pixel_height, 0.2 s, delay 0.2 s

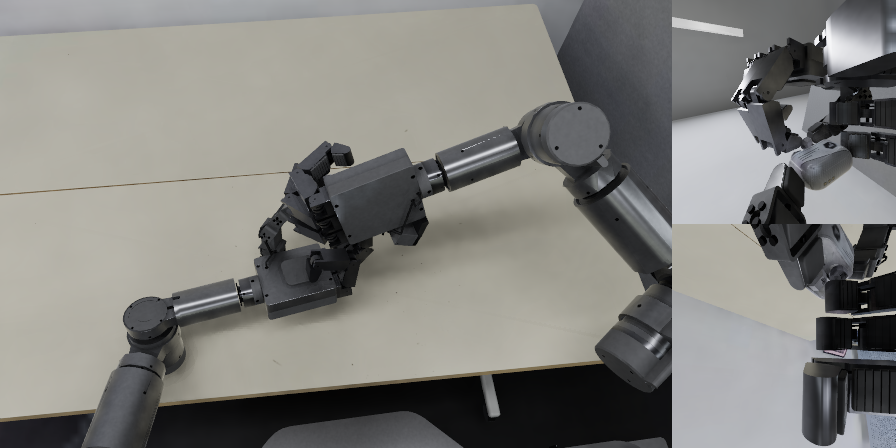R -14 656 433, -35 49 80, 92 32 22, 8, tips -60 -80 124, -61 -98 123, -33 -102 109, -6 -90 65. L -22 697 410, 0 -83 56, 99 -9 -12, 44, tips -57 84 127, -68 144 127, -38 150 126, -11 105 32. Camera 887, 0 88 48, 100 0 0

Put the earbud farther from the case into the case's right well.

R327180228499499500499t500500500i500499501m500500500 L320208189500500501499t500500500i500500500m500499500r500500500
